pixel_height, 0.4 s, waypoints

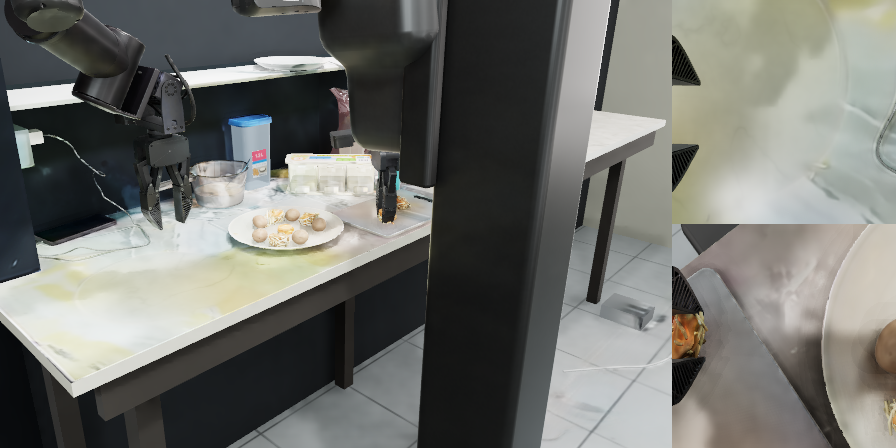R 116 483 1296, 1 100 0, -20 0 98, 29. L -310 404 1052, 0 100 0, 69 0 72, 42. Camera 517, 0 36 93, 100 -1 0

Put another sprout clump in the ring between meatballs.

R345208065500454502490 L169220114500500499499
